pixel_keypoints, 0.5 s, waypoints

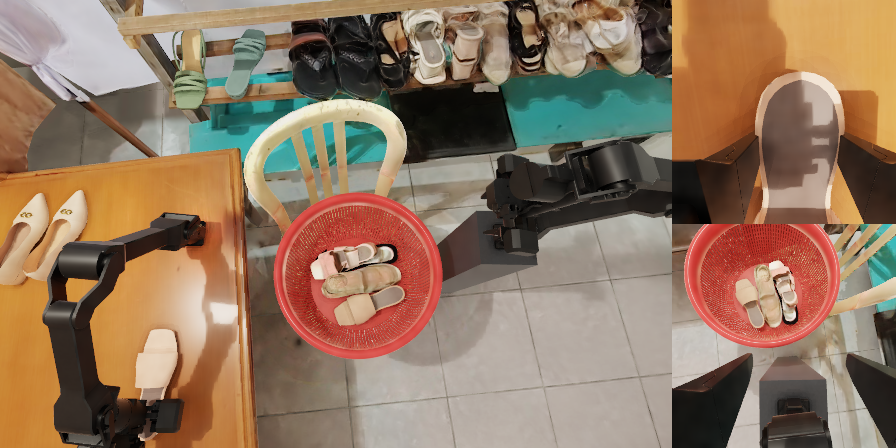R 306 -20 748, -40 23 89, 4 -96 27, 71. L -408 421 817, 0 47 88, -100 1 0, 47. Camera 921, -1 -27 -96

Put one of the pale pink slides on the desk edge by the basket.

R702458501651520501648451503 L288784502295785502337785502
